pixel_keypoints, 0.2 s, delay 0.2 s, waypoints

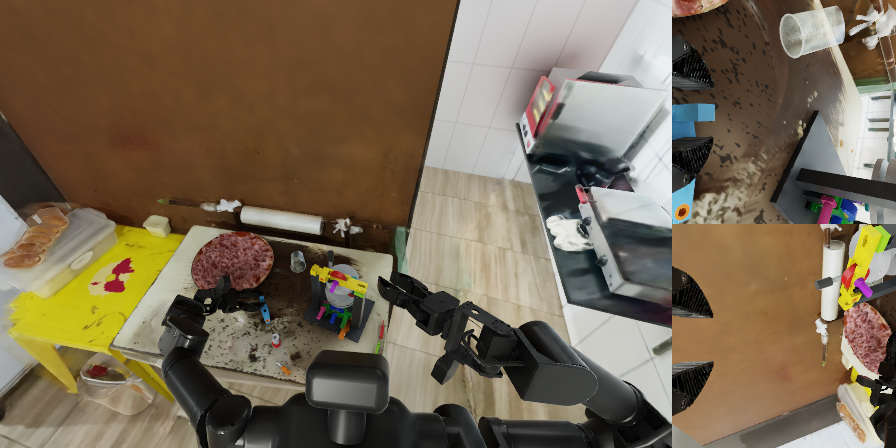R 119 128 721, -62 -35 70, -77 14 -62, 36. L -308 310 1308, 80 12 59, 37 68 -63, 40. Camera 1207, 2 -68 -73

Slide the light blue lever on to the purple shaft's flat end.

R596628500560580500544590500 L396614501427620504425606498
